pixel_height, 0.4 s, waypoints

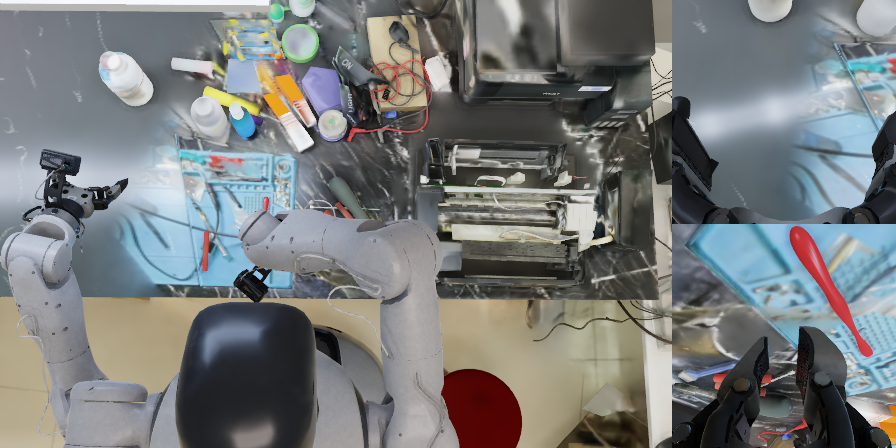R -120 1421 131, 0 100 2, -78 -1 62, 21. L -495 1311 276, 17 62 76, 98 -1 -20, 121. Camera 1484, 0 99 13, 100 0 0

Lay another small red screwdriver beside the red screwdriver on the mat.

R297238065499551501499 L096173173
